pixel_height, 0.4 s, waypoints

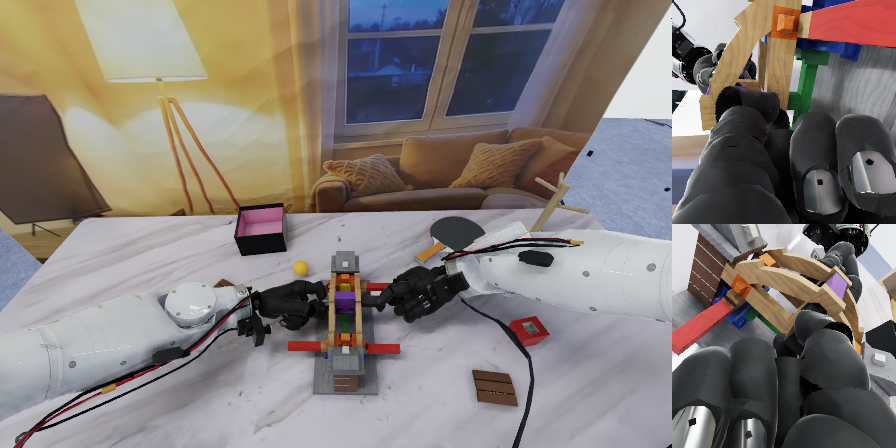R 75 499 298, -97 -2 -24, 1 -100 4, 12, tips -50 -118 188, -40 -138 195, -50 -116 104, -25 -109 113, -14 -106 107. L -28 520 301, 97 -11 -23, 24 73 64, 0, tips -9 132 200, -4 126 193, -23 116 122, -2 109 119, 11 106 112. Camera 619, -1 69 72, 100 2 0

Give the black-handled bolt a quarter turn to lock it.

R379303120500500500499t499500500i500500500l500500500 L327307100501499499500t500500500i500500500l500500500
